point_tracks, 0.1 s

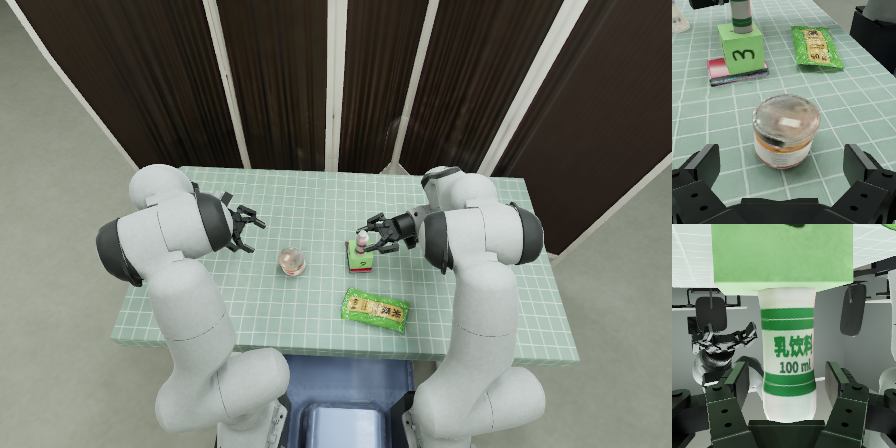R 88 50 1155, -94 32 -8, 31 79 -53, 54. L -245 44 1169, 82 49 30, -28 79 -54, 85. Camera 1135, 2 -55 -83
0: (400.5, 227.5, 1.164)
1: (360.4, 230.6, 1.175)
2: (368.7, 249.8, 1.135)
10: (222.9, 219.2, 1.133)
11: (251.1, 252.1, 1.140)
12: (264.1, 224.8, 1.197)

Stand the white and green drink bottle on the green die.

0: (400.0, 228.0, 1.175)
1: (358.6, 226.6, 1.194)
2: (370.0, 254.0, 1.139)
10: (222.9, 219.2, 1.133)
11: (251.1, 252.1, 1.140)
12: (264.2, 224.8, 1.197)
